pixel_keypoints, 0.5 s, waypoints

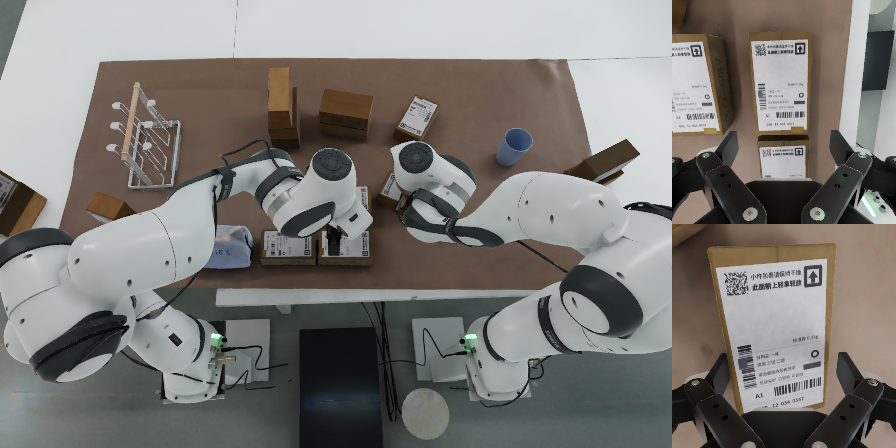R 213 -86 1197, 14 15 98, 48 -88 6, 88. L -3 22 1054, 0 37 93, -3 93 -37, 88. Camera 1135, -1 -37 -93

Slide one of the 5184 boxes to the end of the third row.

R573433522562478515578430523 L498485500498546499499482501
